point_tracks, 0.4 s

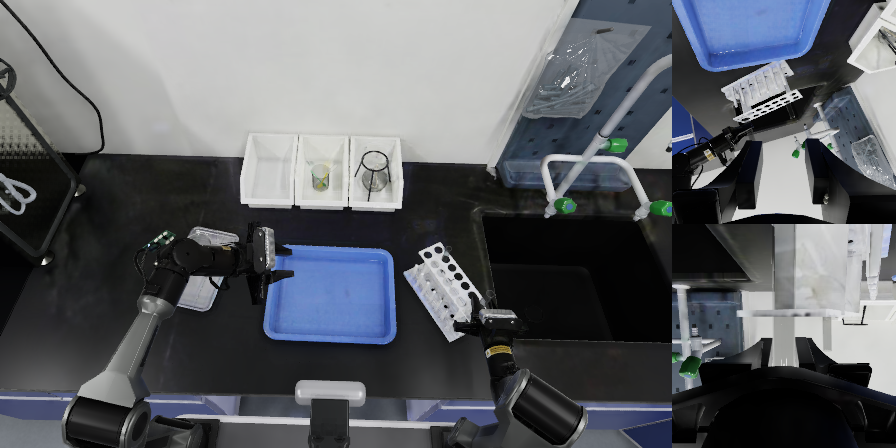R 353 191 983, 3 -65 76, -100 -4 0, 19. L -103 81 844, 73 10 67, -10 -96 26, 32. Camera 1052, 2 -55 -83
0: (496.1, 347.6, 0.893)
1: (491.0, 303.9, 0.983)
2: (474.7, 303.2, 0.983)
10: (233.7, 260.8, 0.764)
11: (285.2, 250.9, 0.851)
12: (287.1, 275.9, 0.838)

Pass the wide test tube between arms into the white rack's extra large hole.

0: (495.6, 347.7, 0.892)
1: (487.1, 303.6, 0.983)
2: (476.2, 303.3, 0.982)
10: (233.7, 260.8, 0.764)
11: (285.2, 250.8, 0.851)
12: (287.0, 275.8, 0.838)
